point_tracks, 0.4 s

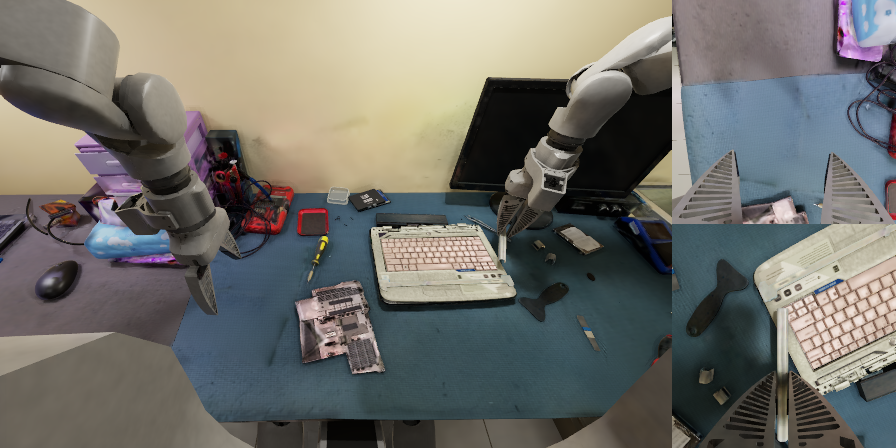R 425 17 680, 0 70 71, -91 -30 29, 13. L -218 111 529, 1 70 71, 8 -71 70, 114. Base. Head 0 44. Camera 571, -1 -70 -72
0: (529.7, 193.4, 0.595)
1: (512.5, 232.9, 0.675)
2: (498.1, 228.9, 0.685)
10: (201.9, 240.8, 0.444)
11: (236.0, 254.0, 0.576)
12: (210.3, 313.5, 0.482)
base: (0.000, 0.000, 0.000)
head: (0.000, 0.774)

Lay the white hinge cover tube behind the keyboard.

0: (506.6, 188.6, 0.600)
1: (491.0, 228.8, 0.679)
2: (479.4, 223.3, 0.693)
10: (201.8, 240.7, 0.444)
11: (236.1, 253.8, 0.576)
12: (210.2, 313.8, 0.482)
